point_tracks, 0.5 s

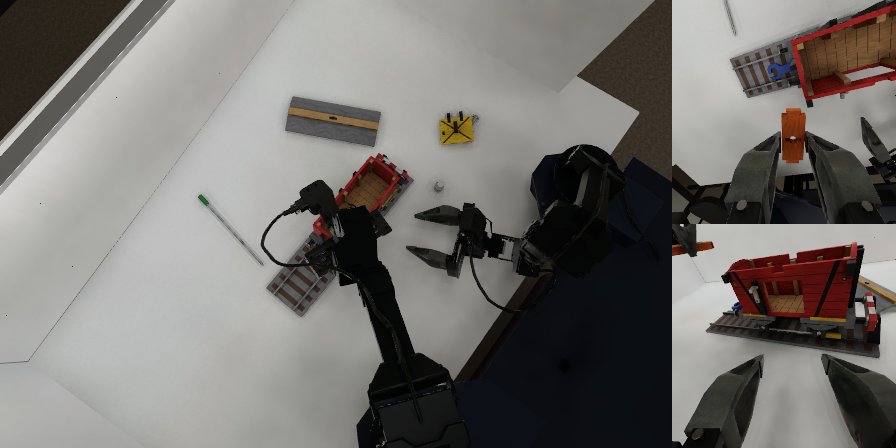R 165 19 1242, -92 -18 35, 31 -88 37, 66. L 17 68 1107, -4 34 94, 82 -52 22, 25. Camera 1280, 0 -21 -98
0: (476.4, 244.7, 1.201)
1: (411.7, 252.0, 1.226)
2: (422.8, 214.9, 1.258)
10: (349.3, 240.9, 0.994)
11: (355.8, 254.8, 1.112)
12: (335.2, 268.2, 1.102)

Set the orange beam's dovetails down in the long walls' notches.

0: (476.4, 244.8, 1.201)
1: (411.7, 252.0, 1.227)
2: (422.8, 215.0, 1.258)
10: (364.9, 186.0, 0.998)
11: (362.8, 210.3, 1.112)
12: (354.8, 217.1, 1.107)
